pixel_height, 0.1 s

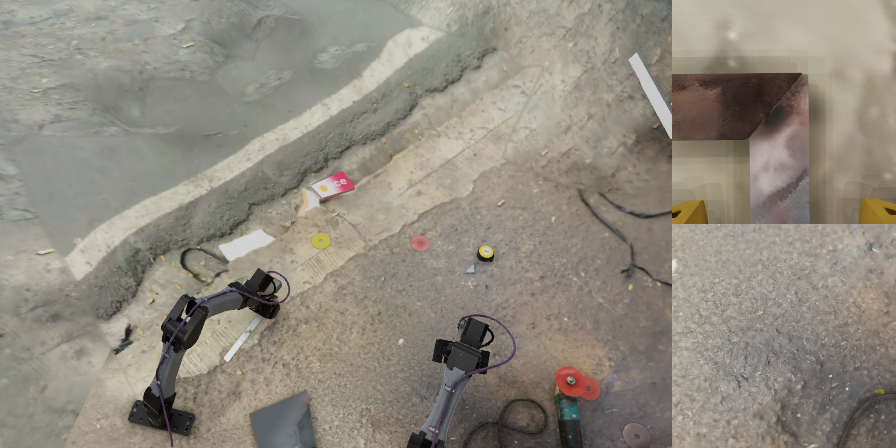R 347 1696 775, 12 89 43, 97 -1 -24, 93. L -238 1992 1096, 24 91 34, 84 -2 -54, 52. Camera 1995, 0 81 59, 100 0 0

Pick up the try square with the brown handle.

L267307000501499500499
